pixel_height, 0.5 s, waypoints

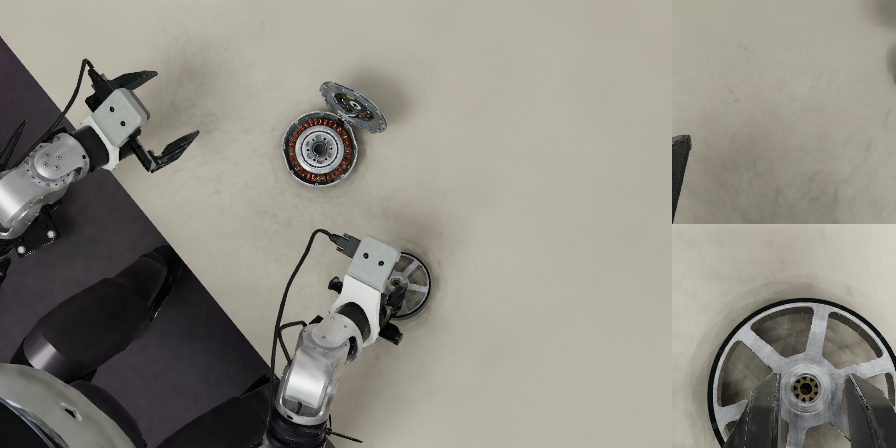R 69 1400 48, 49 73 48, 85 -27 -46, 24. L -195 1335 253, 72 48 50, 57 0 -82, 82. Camera 1454, 0 100 9, 100 0 0

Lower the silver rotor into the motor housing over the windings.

R393286041500500500501 L170107119500500500500
